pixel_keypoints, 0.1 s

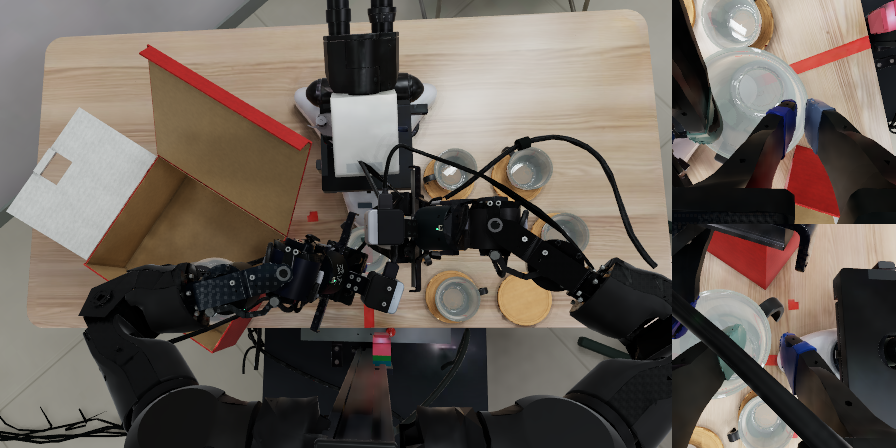R 47 8 717, -69 3 72, 0 -100 4, 24. L 33 72 731, 42 11 90, -33 94 4, 5. Camera 926, -7 -14 -99

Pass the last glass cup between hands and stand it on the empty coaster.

R598506511531533510531484510 L487570500521582500524564500
